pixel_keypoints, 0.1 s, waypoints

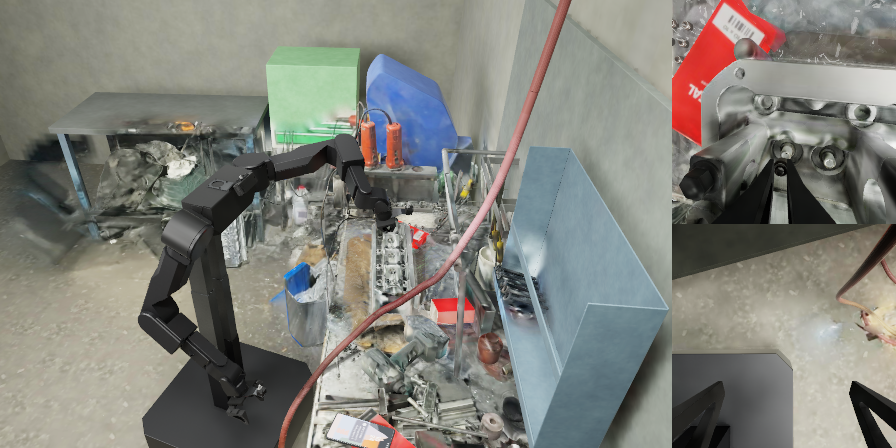R -289 652 1776, 41 83 37, -37 52 -77, 99. L 199 31 1882, 27 69 67, 3 69 -72, 10. Base. Camera 1214, 0 -83 -56

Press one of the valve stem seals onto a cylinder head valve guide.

R402740500426757500410798500 L546480502553517504553511500
